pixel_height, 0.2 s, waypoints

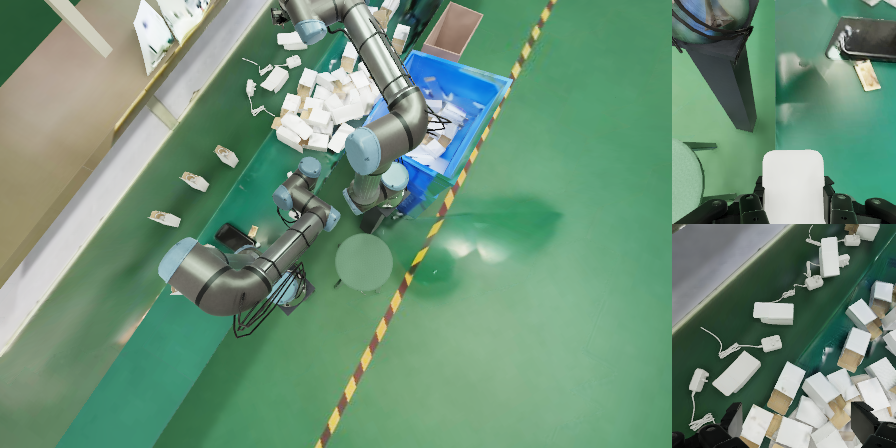R -138 904 916, -4 91 41, 99 -3 15, 88. L -161 1258 338, -25 94 -24, -84 -9 53, 45. Camera 1349, 0 98 22, 100 0 0

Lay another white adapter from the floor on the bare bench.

R296024445500500500499 L288196078495495499460
